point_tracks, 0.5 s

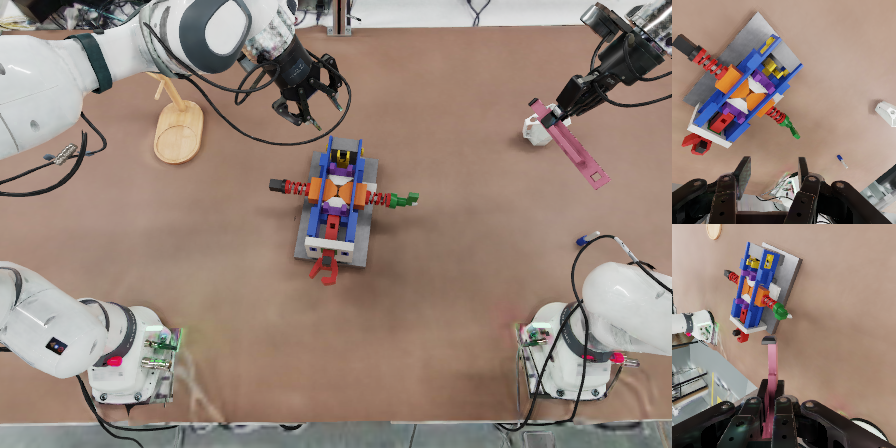R 400 -189 737, -54 56 63, 75 -4 66, 8. L -17 -211 774, 46 44 77, 73 -68 -6, 48. Camera 1039, 0 -34 -94
0: (616.1, 69.3, 0.661)
1: (549.5, 120.4, 0.728)
2: (555.2, 122.5, 0.747)
10: (293.8, 69.8, 0.682)
11: (340.2, 103.1, 0.773)
12: (314.5, 127.4, 0.776)

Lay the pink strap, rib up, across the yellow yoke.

0: (509.6, 77.5, 0.701)
1: (452.8, 123.8, 0.738)
2: (458.2, 129.6, 0.750)
10: (293.8, 69.1, 0.681)
11: (340.4, 102.4, 0.772)
12: (314.8, 126.7, 0.776)
